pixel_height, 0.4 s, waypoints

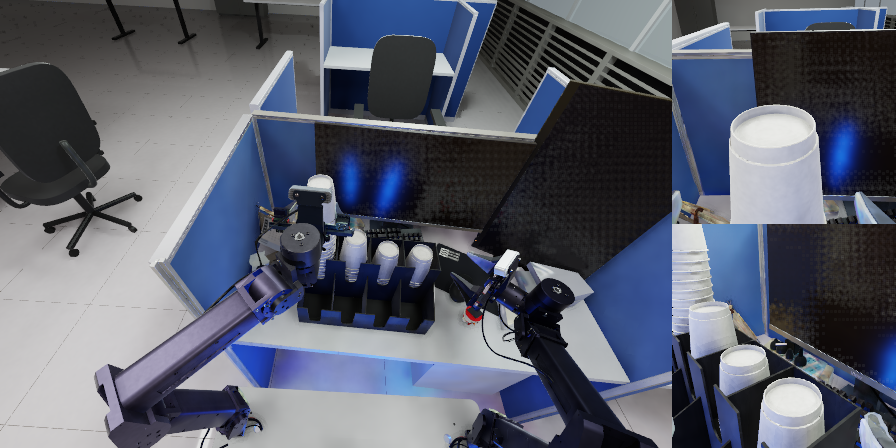R 345 580 396, -71 1 71, 71 2 71, 88. L -30 420 442, 9 2 100, 100 1 -9, 84. Camera 869, 2 74 68, 100 -3 0

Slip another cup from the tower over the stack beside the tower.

R463266290500500500500 L320186450499500500495
